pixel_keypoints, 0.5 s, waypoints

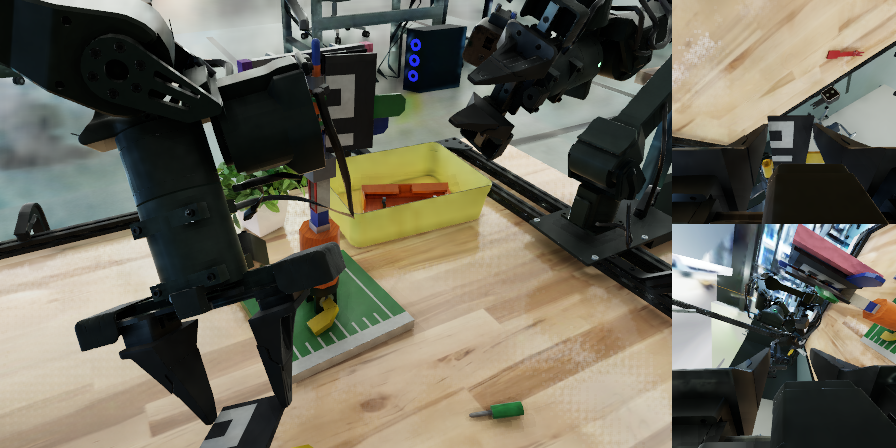R 126 -117 471, -79 38 -48, -19 60 78, 44. L -63 120 337, 30 95 3, 93 -28 -21, 51. Camera 452, 0 -83 -55

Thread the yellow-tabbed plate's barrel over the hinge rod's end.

R703204189610247152575337229 L339306531454491482414528412
